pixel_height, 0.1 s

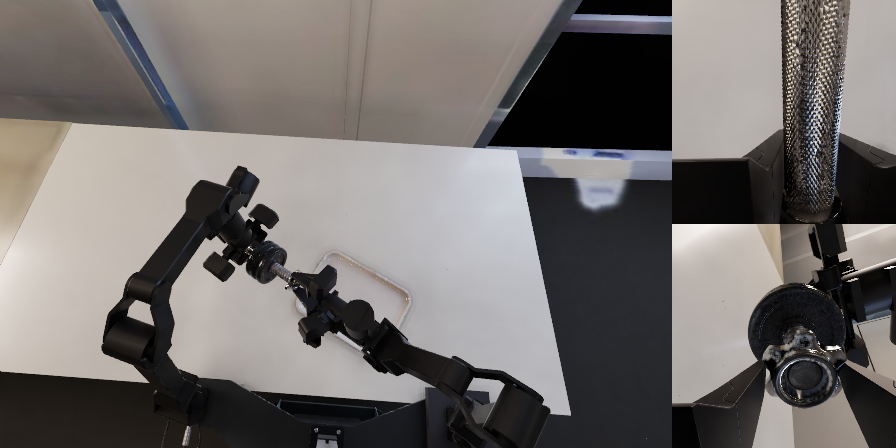R -76 739 202, -79 17 58, 6 -94 35, 42. L -187 770 282, 11 99 -7, 58 -1 81, 18. Camera 914, 1 90 43, 100 -1 0

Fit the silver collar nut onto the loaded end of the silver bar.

R297284176456508532458 L253253152502501498482
